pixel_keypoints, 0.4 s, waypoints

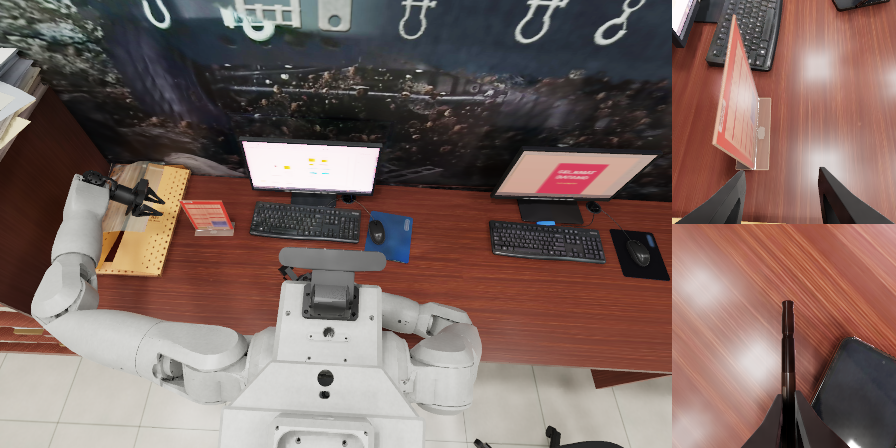R -144 232 1324, -36 14 92, 71 -59 37, 8. L -599 -54 1262, 72 34 60, 2 86 -51, 45. Camera 1331, 2 -50 -86

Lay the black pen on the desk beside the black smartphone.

R457604530446604529450600526 L288455499323489497328462501
